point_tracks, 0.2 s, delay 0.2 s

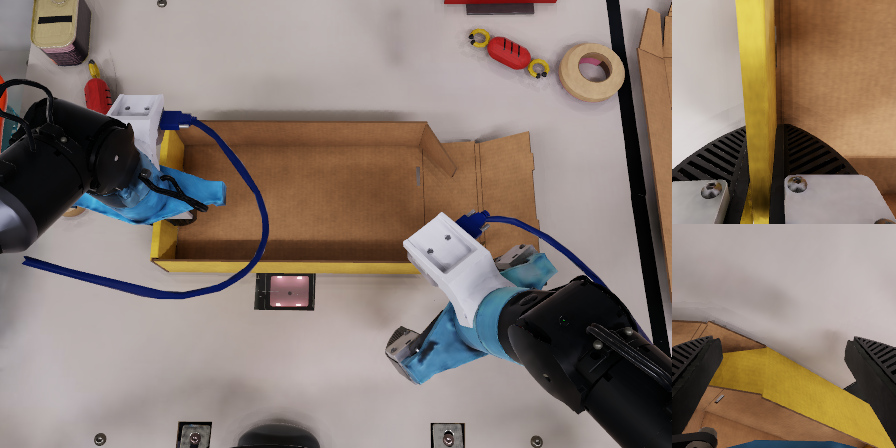R 116 88 623, -16 6 98, -79 59 -17, 96. L -196 -10 690, 2 20 98, 100 0 -2, 10. Camera 834, -1 -27 -96
0: (494.6, 318.9, 0.504)
1: (486.8, 274.3, 0.632)
2: (403.8, 341.3, 0.613)
10: (132.4, 189.0, 0.572)
11: (181.5, 215.6, 0.689)
12: (155.8, 215.6, 0.690)

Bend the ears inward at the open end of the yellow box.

0: (479.1, 302.4, 0.522)
1: (474.7, 262.0, 0.650)
2: (393.4, 326.7, 0.631)
10: (132.4, 189.0, 0.572)
11: (177.2, 215.6, 0.690)
12: (160.2, 215.6, 0.690)
